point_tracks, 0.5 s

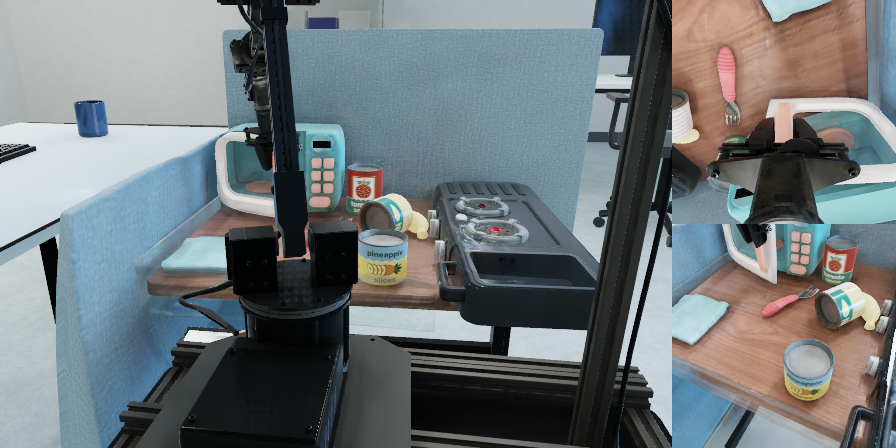R -97 -98 856, 11 83 54, -89 -16 42, 19. Camera 302, 0 -94 -34
0: (262.5, 90.5, 0.791)
1: (286.2, 164.1, 0.848)
2: (265.8, 161.5, 0.864)

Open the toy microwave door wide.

0: (224.2, 93.3, 0.764)
1: (250.3, 170.1, 0.815)
2: (243.1, 167.8, 0.829)
